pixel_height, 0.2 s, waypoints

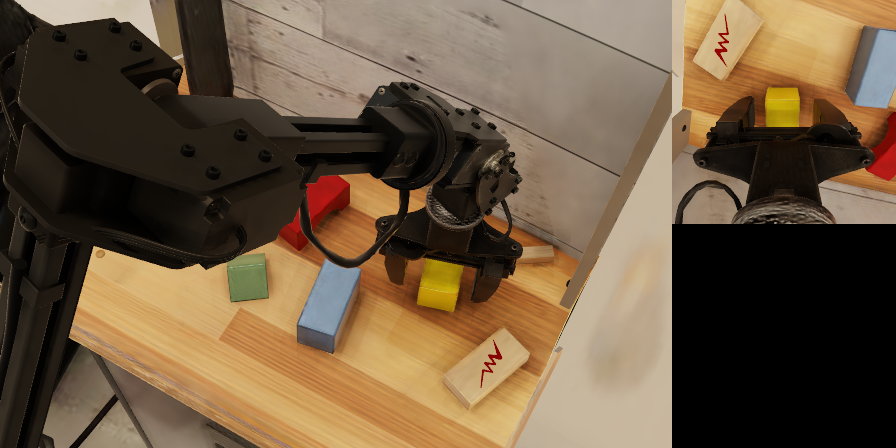R 77 612 317, 0 100 1, -98 -1 22, 51. Camera 645, 0 86 51, 100 0 0

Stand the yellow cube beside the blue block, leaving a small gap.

R440280023500500500471
